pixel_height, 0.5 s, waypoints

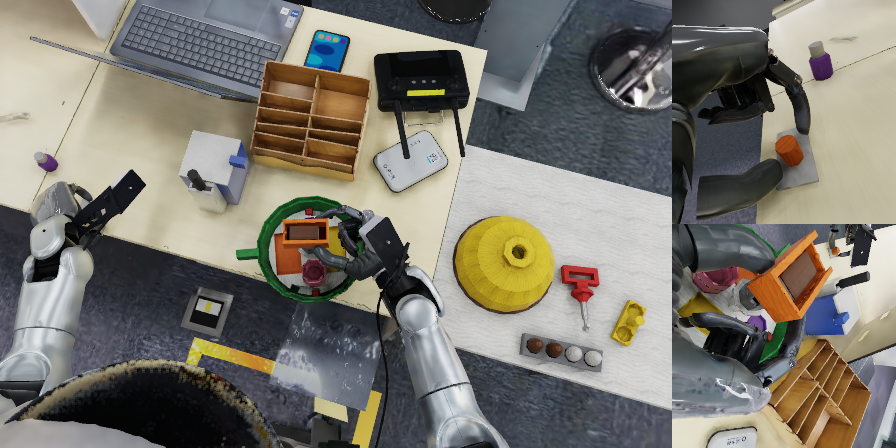R -25 826 229, -99 10 -1, -1 0 100, 39, tips 68 125 83, 20 164 114, 8 114 53, -11 115 52, -33 111 53. L -470 982 326, 8 98 19, 44 13 -89, 31, tips 47 -111 95, 15 -143 116, -6 -101 57, -21 -103 55, -45 -99 55. Camera 1002, 0 96 29, 100 0 0

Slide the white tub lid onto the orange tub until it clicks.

R320236175500500500461t500500500i500500500 L093209019500500500469t497495493i501508497
